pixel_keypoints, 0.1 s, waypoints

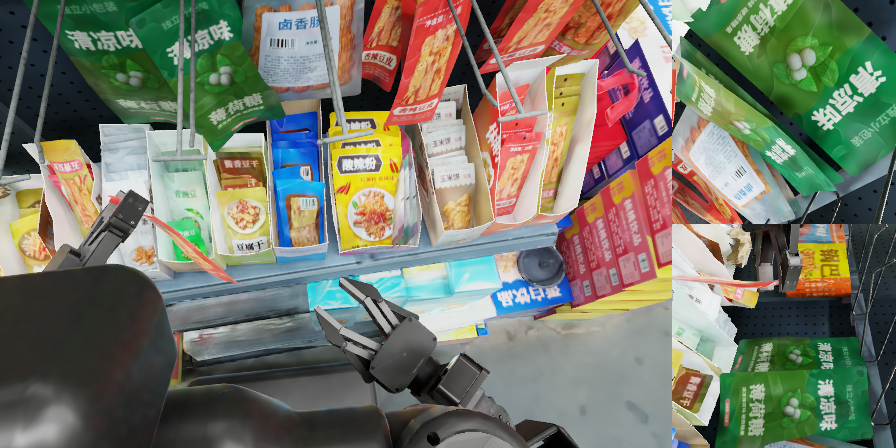R 0 94 523, -77 -60 22, 64 -71 28, 38. L -251 -24 521, 45 -84 30, 61 5 -79, 45. Camera 753, 1 -35 -94

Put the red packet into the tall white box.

R579715500484645499516587501 L196611480258472521252471448
